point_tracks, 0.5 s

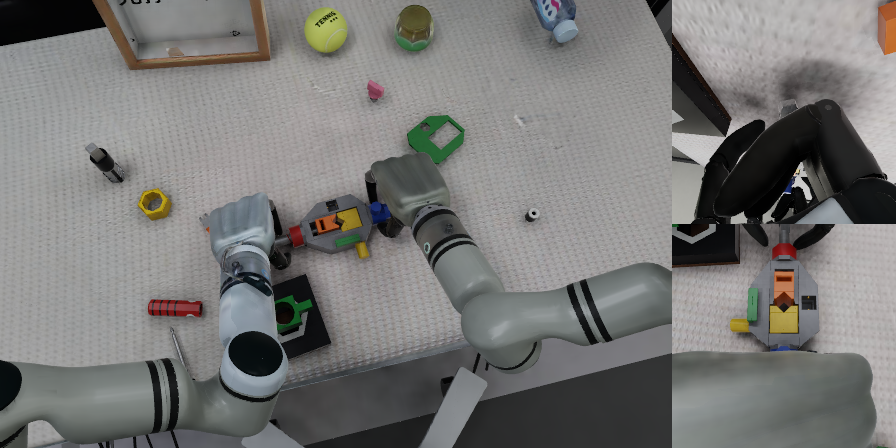R 61 -15 805, -48 42 77, -29 -90 31, 27, tips -16 96 110, -32 120 134, -29 87 77, -41 86 60, -60 81 54. L -76 28 789, 59 21 78, -27 -86 43, 31, tips 17 93 113, 42 119 139, 36 84 80, 49 85 63, 64 81 53. Camera 770, 0 -32 -95
0: (429.2, 172.2, 0.712)
1: (383.7, 228.2, 0.797)
2: (373.2, 198.5, 0.812)
3: (-0.016, 0.096, 0.110)
4: (-0.032, 0.120, 0.134)
5: (-0.029, 0.087, 0.077)
6: (-0.041, 0.086, 0.060)
7: (-0.060, 0.081, 0.054)
10: (217.6, 225.8, 0.696)
11: (277.9, 227.8, 0.801)
12: (286.1, 259.9, 0.778)
13: (0.017, 0.093, 0.113)
14: (0.042, 0.119, 0.139)
15: (0.036, 0.084, 0.080)
16: (0.049, 0.085, 0.063)
17: (0.064, 0.081, 0.053)

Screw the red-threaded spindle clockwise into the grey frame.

0: (430.4, 171.2, 0.712)
1: (381.8, 218.6, 0.802)
2: (377.4, 206.0, 0.808)
3: (-0.016, 0.096, 0.111)
10: (208.3, 203.9, 0.704)
11: (267.1, 229.6, 0.804)
12: (273.8, 254.9, 0.774)
14: (0.042, 0.118, 0.138)
